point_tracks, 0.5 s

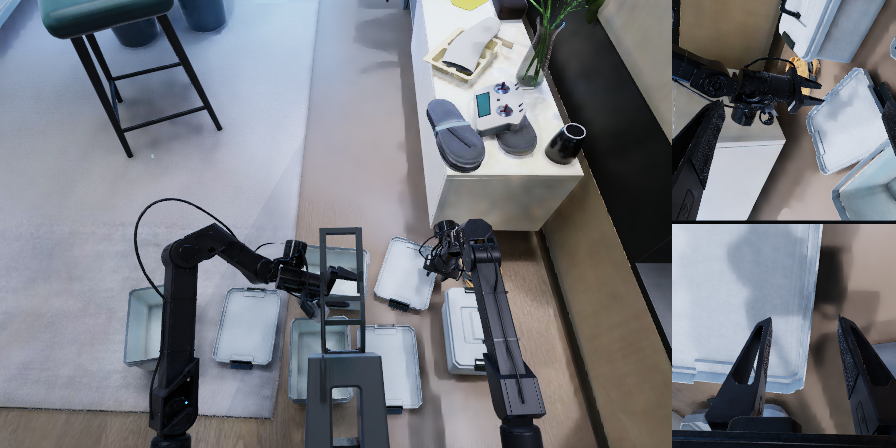R 329 166 1334, -5 50 86, 94 32 -13, 42. L 41 177 1043, 94 24 24, -34 74 59, 92. Camera 1291, -2 -53 -85
0: (446.8, 259.0, 1.231)
1: (427.2, 271.4, 1.338)
2: (445.4, 277.7, 1.330)
10: (307.2, 283.4, 1.014)
11: (344.2, 306.6, 1.076)
12: (360.1, 278.7, 1.010)

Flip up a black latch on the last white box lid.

0: (451.9, 258.6, 1.217)
1: (431.4, 272.3, 1.323)
2: (450.7, 275.5, 1.321)
10: (307.1, 283.3, 1.014)
11: (344.2, 306.6, 1.076)
12: (360.1, 278.5, 1.010)
